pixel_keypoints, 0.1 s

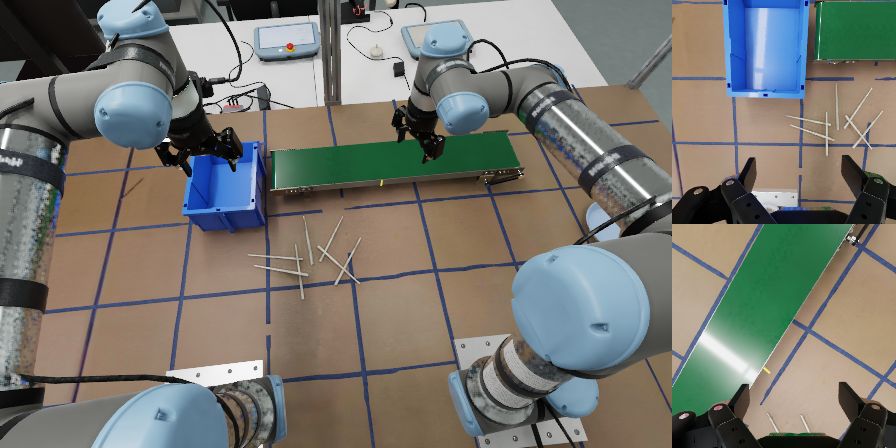R 202 -191 891, 4 44 90, 63 69 -36, 88. L -256 -110 703, 2 47 88, 99 -12 5, 87. Camera 946, -2 -46 -89

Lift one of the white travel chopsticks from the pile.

R560348511544376512563419505
